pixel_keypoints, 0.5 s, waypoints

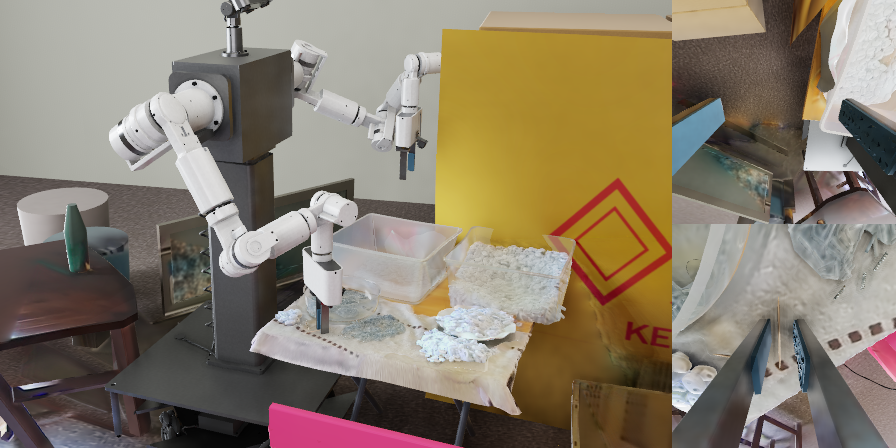R -33 249 1880, 0 94 34, 39 32 -86, 17. L 214 -160 2317, -1 94 34, -32 32 -89, 94. Camera 890, 0 -94 -34

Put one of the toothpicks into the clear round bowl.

R486585500485649496489655504 L572362500
